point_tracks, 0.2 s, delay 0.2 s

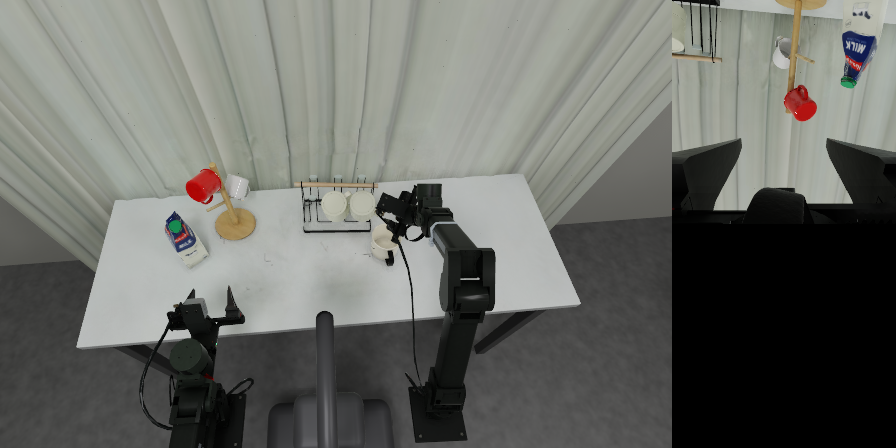R 162 -34 1134, -45 -10 89, -41 91 -10, 46. L -296 163 902, -6 -80 59, -99 10 3, 84. Camera 1111, 1 -53 -85
0: (415.8, 215.8, 1.027)
1: (394.7, 202.5, 1.137)
2: (386.0, 222.5, 1.131)
10: (204.2, 342.6, 0.831)
11: (189.9, 294.7, 0.904)
12: (232.9, 290.6, 0.900)

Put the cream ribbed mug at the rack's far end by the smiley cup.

0: (415.5, 215.9, 1.030)
1: (394.2, 203.0, 1.140)
2: (385.6, 222.8, 1.132)
